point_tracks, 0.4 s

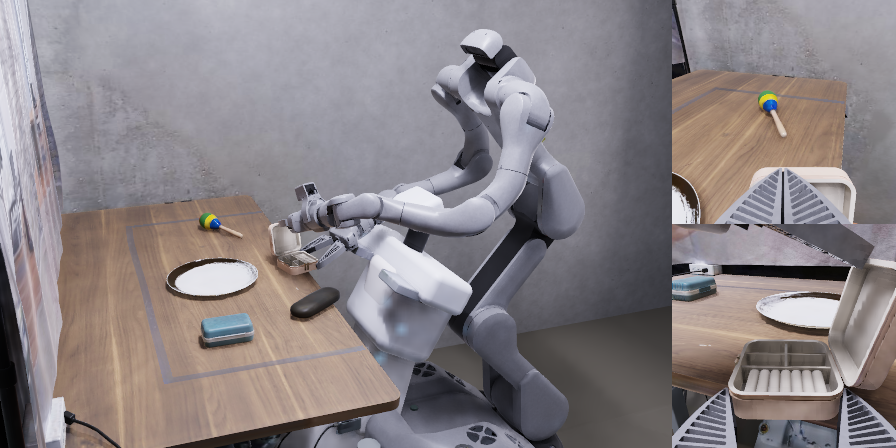R -79 107 2094, -75 51 -42, -61 -28 74, 91. L -163 -2 2063, -55 10 83, 80 -21 56, 0. Camera 834, 0 -94 -34
0: (339.5, 238.7, 2.145)
1: (320.8, 265.2, 2.053)
2: (299.7, 253.6, 2.136)
10: (302.2, 219.1, 1.964)
11: (284.4, 222.6, 2.068)
12: (278.8, 224.0, 2.057)

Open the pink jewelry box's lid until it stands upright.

0: (339.5, 238.8, 2.145)
1: (319.8, 264.6, 2.057)
2: (300.6, 254.1, 2.132)
10: (302.9, 219.0, 1.960)
11: (290.6, 221.2, 2.076)
12: (273.7, 225.3, 2.042)
